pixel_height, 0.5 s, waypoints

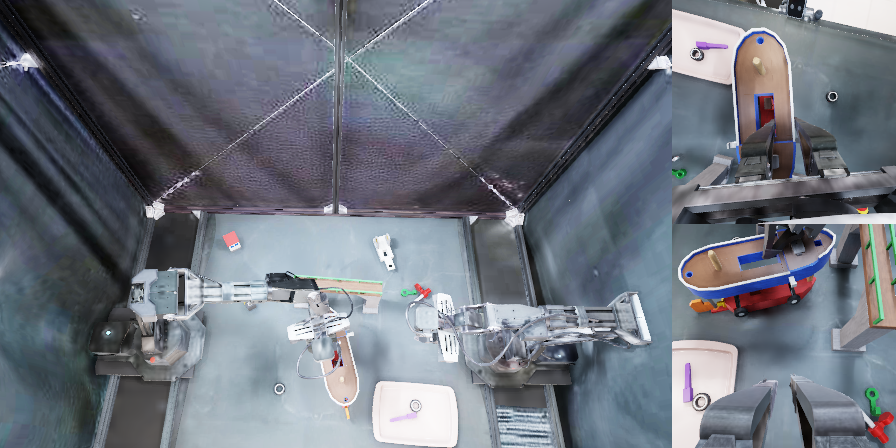R 213 1047 219, -57 82 1, 2 0 100, 9. L -16 1135 192, 11 86 -50, -97 -1 -24, 28. Camera 1251, 1 90 44, 100 -1 0

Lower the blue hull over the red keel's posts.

R417334203500500500500 L324352101499500501472
